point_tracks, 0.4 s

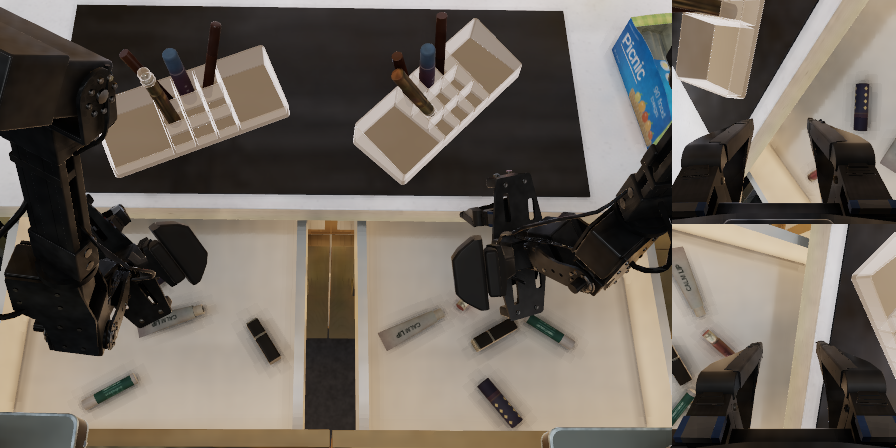R 154 15 852, -41 -9 91, -14 -98 -16, 45. L -235 4 842, -2 -44 90, 49 78 39, 44. Camera 810, 2 -39 -92
0: (538.2, 249.2, 0.743)
1: (472.6, 263.7, 0.857)
2: (466.6, 209.2, 0.847)
10: (102.2, 280.5, 0.734)
11: (146.5, 248.9, 0.855)
12: (113.2, 205.3, 0.830)

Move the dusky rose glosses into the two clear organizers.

0: (528.4, 270.5, 0.750)
1: (484.3, 291.0, 0.868)
2: (465.6, 239.5, 0.863)
10: (84.4, 293.2, 0.740)
11: (122.9, 282.9, 0.864)
12: (105.9, 230.6, 0.847)
